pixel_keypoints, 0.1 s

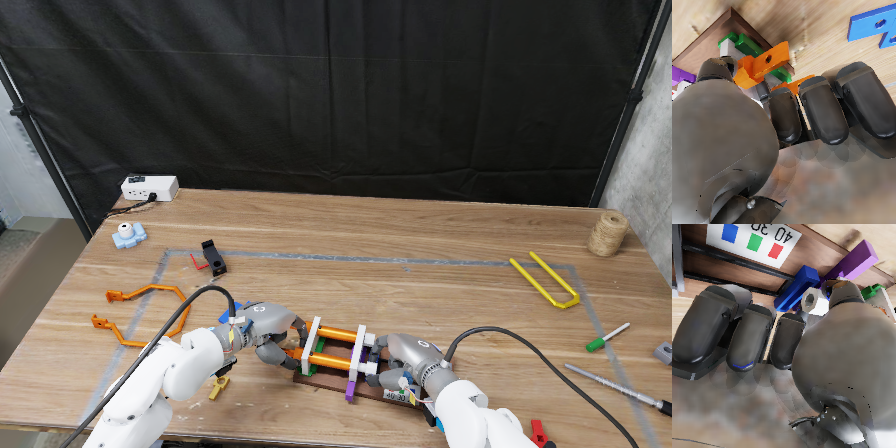R 68 279 870, -37 63 68, -26 64 -73, 21, tips -70 -148 229, -68 -178 230, -31 -138 134, -12 -143 127, 7 -146 125. L -72 253 886, 29 73 62, 17 -68 72, 25, tips -51 154 219, -52 190 220, -18 147 127, 0 152 117, 17 159 112. Camera 836, 1 -75 -66

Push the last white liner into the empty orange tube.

R560674503533710494531723512t500501500 L440639500464687490462701510t500500500r500500500
